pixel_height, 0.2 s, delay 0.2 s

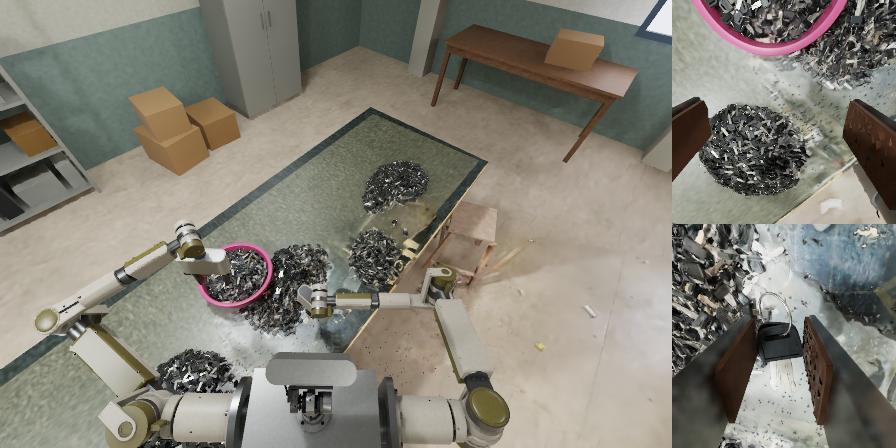R -75 1191 503, -14 98 14, 77 19 -61, 27. L -401 952 516, -2 100 1, 100 2 -2, 84. Camera 1324, 2 78 63, 100 -2 0

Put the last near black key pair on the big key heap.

R300297106508494507484
